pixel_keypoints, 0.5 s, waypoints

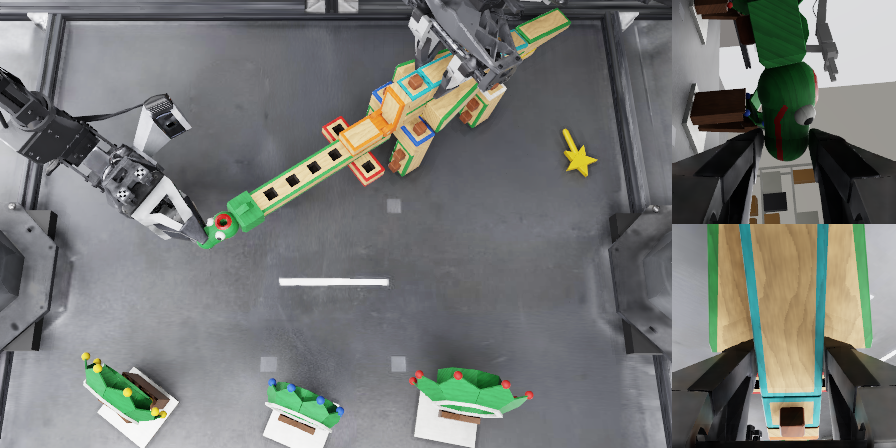R 120 -180 749, -27 45 85, 58 78 -24, 31. L -158 15 714, 80 56 -22, -8 -26 -96, 25. Camera 806, 0 -29 -96

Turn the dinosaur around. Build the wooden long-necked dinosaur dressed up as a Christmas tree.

R638179499588278494598296504 L294433503362502499374520510
